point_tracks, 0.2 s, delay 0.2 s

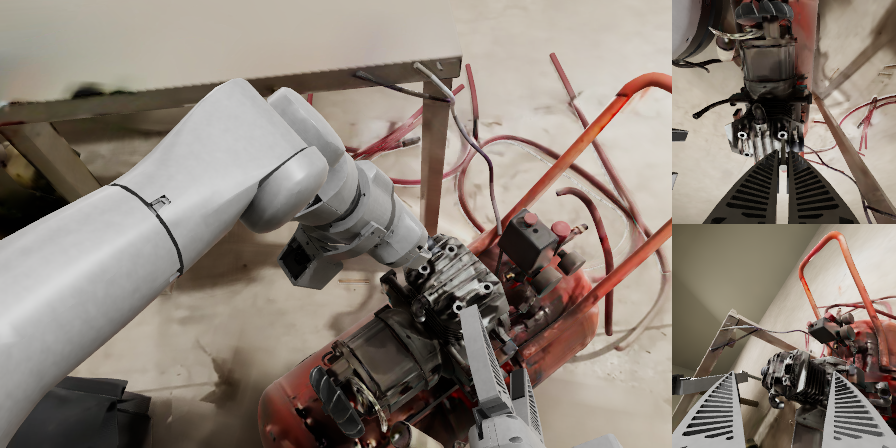R 186 143 652, 5 -61 79, 58 66 48, 118. L 103 33 709, 44 24 86, -54 -70 47, 11. Camera 1353, -10 -50 -86
0: (517.4, 442.5, 0.557)
1: (468.2, 312.5, 0.619)
2: (520.8, 378.6, 0.685)
10: (382.0, 227.5, 0.606)
11: (409.8, 241.4, 0.717)
12: (424.7, 259.1, 0.702)

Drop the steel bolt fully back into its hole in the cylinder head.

0: (517.4, 442.5, 0.557)
1: (467.9, 312.1, 0.618)
2: (521.1, 379.0, 0.686)
10: (382.8, 230.6, 0.610)
11: (411.7, 245.7, 0.720)
12: (423.8, 260.1, 0.708)
